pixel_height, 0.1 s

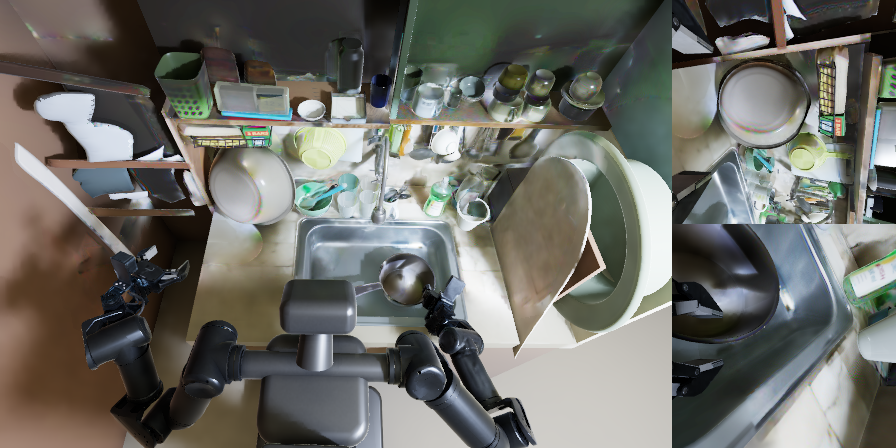R 379 1258 497, 17 69 70, 87 23 -43, 43. L -440 935 482, 40 26 88, 91 -1 -41, 107. Camera 1369, 2 85 53, 100 -2 0

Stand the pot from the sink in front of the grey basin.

R433291098500500500501 L176253434500500500500
